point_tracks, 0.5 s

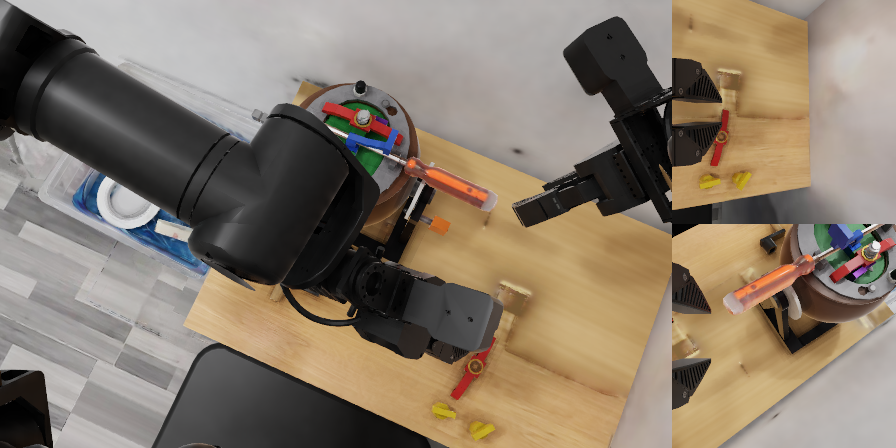R 232 -24 670, -25 18 95, 84 -46 30, 43. L 148 123 674, 59 28 75, -35 93 -8, 19. Camera 884, 0 -23 -97
0: (612.5, 175.0, 0.555)
1: (518.9, 215.0, 0.660)
2: (559.3, 190.4, 0.679)
10: (413.4, 313.2, 0.584)
11: (459.3, 346.9, 0.673)
12: (470.5, 315.0, 0.676)

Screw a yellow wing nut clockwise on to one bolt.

0: (612.2, 175.0, 0.555)
1: (518.4, 215.2, 0.660)
2: (559.2, 190.4, 0.679)
10: (412.1, 363.1, 0.614)
11: (451.0, 390.6, 0.706)
12: (460.2, 358.9, 0.712)
